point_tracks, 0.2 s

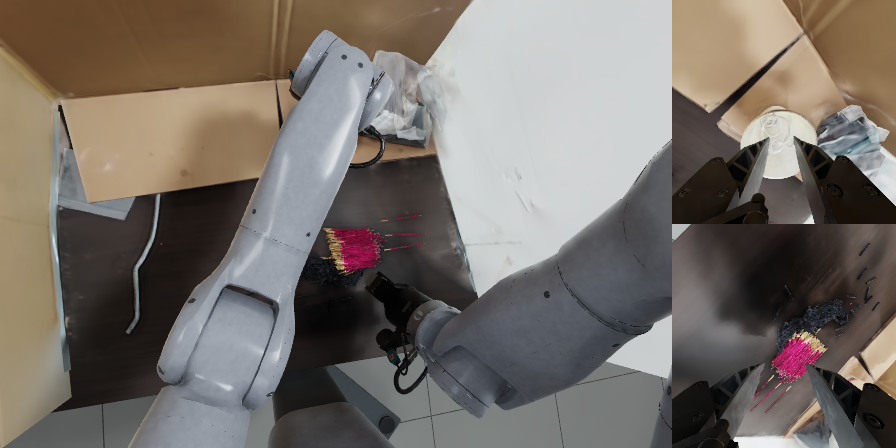R 75 109 660, -39 -26 88, -66 -59 -46, 49. L -11 -173 669, -10 -4 99, 55 -83 2, 29. Camera 713, 21 -11 -97
0: (416.0, 315.6, 0.554)
1: (388.8, 293.4, 0.676)
2: (365.6, 273.9, 0.644)
10: (336.2, 112.9, 0.550)
11: (337.2, 119.0, 0.670)
12: (322.7, 140.9, 0.669)

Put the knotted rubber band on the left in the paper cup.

0: (416.1, 315.6, 0.554)
1: (388.9, 293.5, 0.677)
2: (365.5, 273.8, 0.644)
10: (334.8, 112.2, 0.549)
11: (330.8, 124.5, 0.669)
12: (324.8, 133.5, 0.668)
